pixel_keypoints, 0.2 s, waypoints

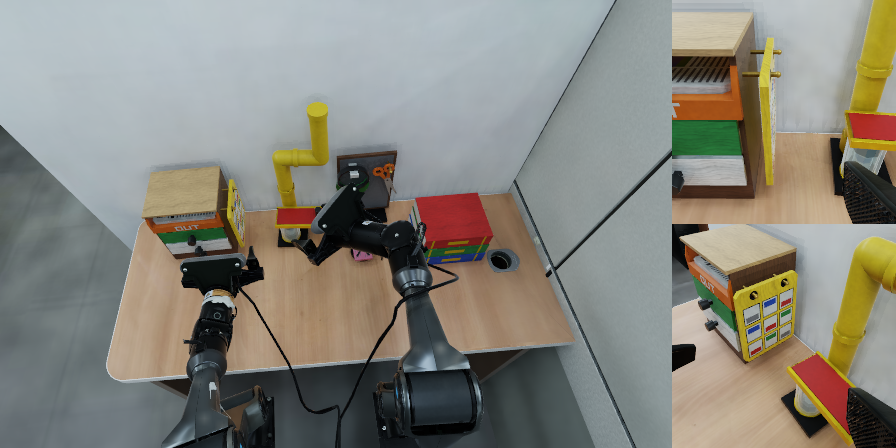R -49 3 794, -72 -14 68, 56 -70 45, 99. L -238 68 848, -9 -59 81, 99 -10 3, 98. Camera 916, -2 -55 -83

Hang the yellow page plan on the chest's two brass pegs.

R523522493461539494496479496 L384607499421544500365553499
